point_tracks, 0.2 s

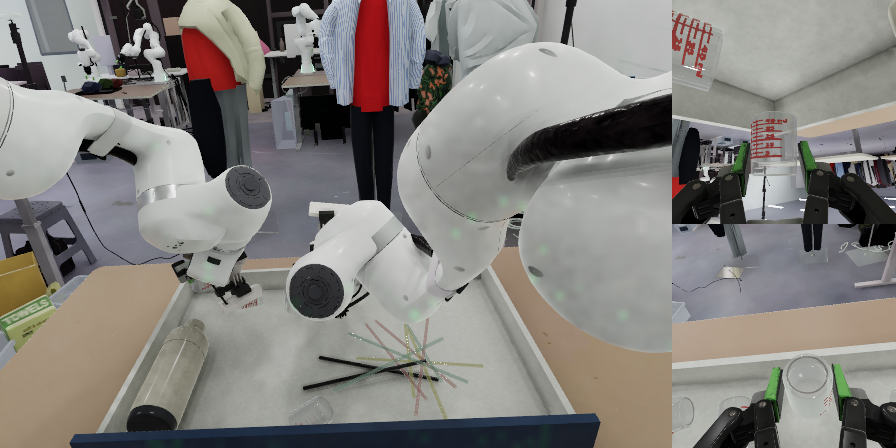R -2 81 879, 6 0 100, 100 -4 -6, 41. L -270 95 888, -44 43 79, -73 34 -59, 41. Camera 556, -7 -89 -45
0: (330.3, 271.6, 0.760)
1: (319.4, 265.7, 0.881)
2: (350.1, 264.5, 0.878)
10: (214.4, 248.6, 0.793)
11: (186.7, 278.2, 0.870)
12: (214.6, 265.7, 0.906)

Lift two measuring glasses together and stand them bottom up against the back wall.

0: (331.0, 284.3, 0.772)
1: (329.9, 275.2, 0.892)
2: (340.2, 274.8, 0.891)
10: (217.3, 261.9, 0.808)
11: (198.6, 284.5, 0.897)
12: (208.2, 279.9, 0.910)
